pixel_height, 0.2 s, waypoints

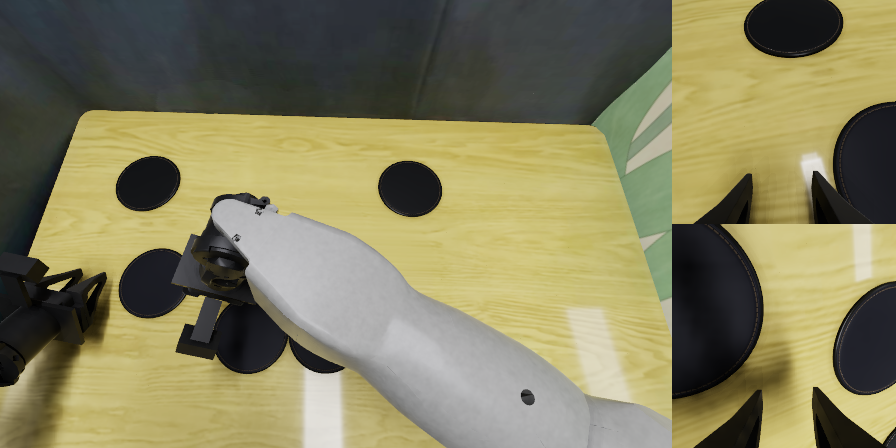R -176 503 119, -38 93 -2, -91 -37 18, 31. L -384 522 135, 11 59 80, 98 8 -19, 37. Camera 547, 0 92 40, 100 0 0

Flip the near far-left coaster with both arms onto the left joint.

R189281040508475487501 L088278025500500500501
